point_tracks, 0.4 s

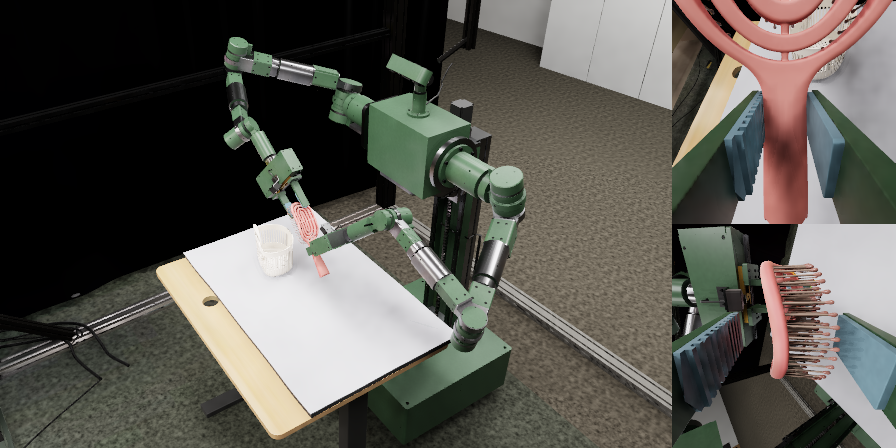R -107 -45 1810, 49 85 -18, -53 45 71, 60. L -60 71 1799, -62 28 73, 69 -25 68, 24. Camera 1291, 0 -83 -56
0: (278.1, 172.4, 1.831)
1: (305.3, 201.3, 1.781)
2: (291.4, 214.6, 1.838)
10: (341.2, 237.9, 1.711)
11: (320.2, 247.2, 1.814)
12: (309.0, 251.5, 1.784)

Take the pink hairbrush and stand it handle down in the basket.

0: (278.4, 173.9, 1.830)
1: (299.9, 208.1, 1.802)
2: (296.4, 211.4, 1.816)
10: (341.2, 237.9, 1.711)
11: (317.2, 248.4, 1.805)
12: (312.1, 250.3, 1.792)
